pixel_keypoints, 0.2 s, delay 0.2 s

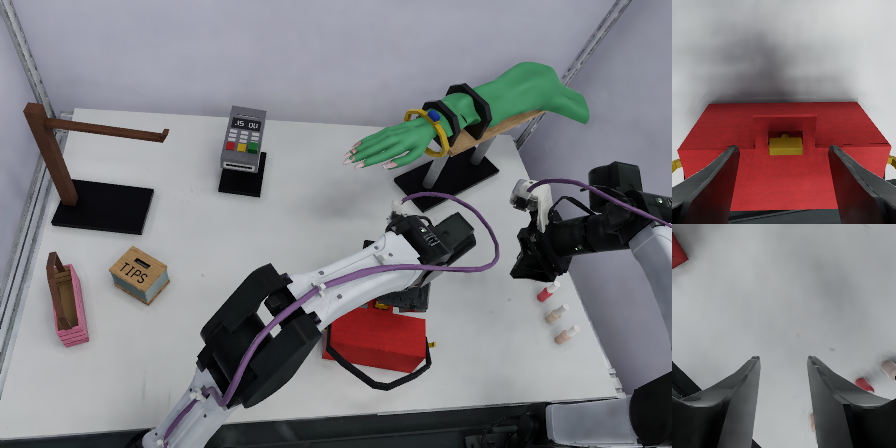R 321 68 859, -62 18 77, 54 -61 58, 35. L 83 132 864, -11 20 97, 98 18 8, 67. Camera 859, 18 -57 -80

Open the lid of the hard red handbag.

R751544500678572502687543498 L561607517571619515520605514
